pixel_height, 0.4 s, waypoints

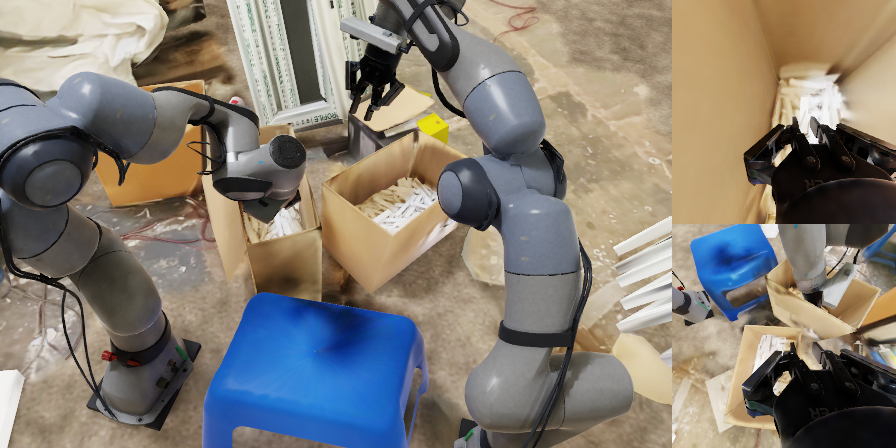R 52 775 946, -33 85 -41, -78 0 63, 36. L -165 1017 877, -22 90 37, 94 10 33, 28. Camera 1184, 0 77 64, 100 0 0

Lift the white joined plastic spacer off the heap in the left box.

R361112409500500500501 L268214157500500500499
